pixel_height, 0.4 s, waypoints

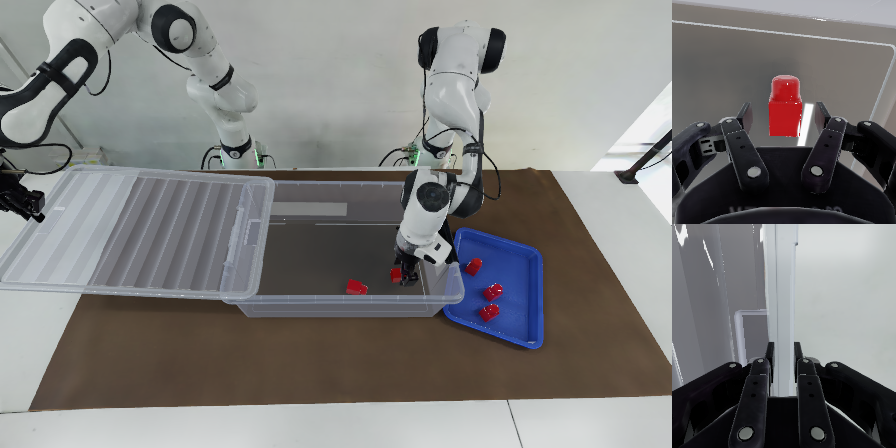R -734 646 492, -3 100 -1, -100 -3 1, 20. L 215 834 450, 0 100 0, 11 0 -99, 65. Camera 864, 2 80 60, 100 -3 0

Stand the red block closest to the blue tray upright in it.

R035216218500500500480 L400275024500498500456
